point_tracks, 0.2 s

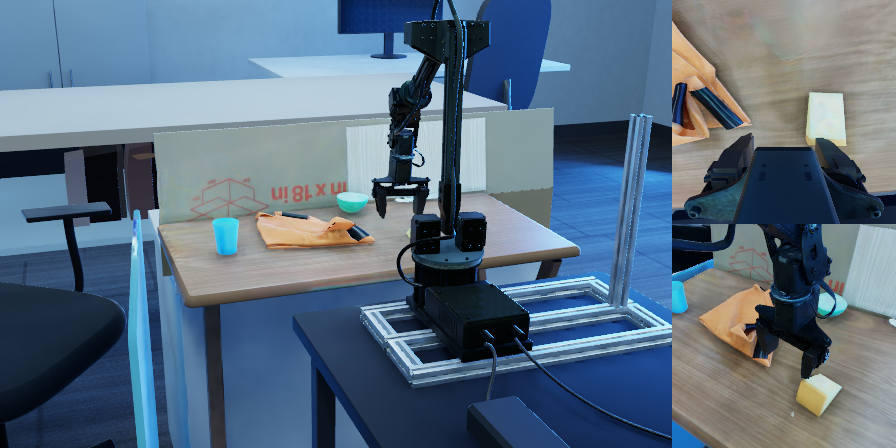R 107 -25 1322, -4 93 36, 98 -3 20, 56. Camera 458, 0 -95 -32
0: (404.3, 140.6, 1.279)
1: (377.3, 210.1, 1.314)
2: (420.6, 208.9, 1.329)

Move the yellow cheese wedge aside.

0: (413.3, 139.5, 1.286)
1: (387.0, 209.1, 1.320)
2: (430.2, 207.7, 1.334)
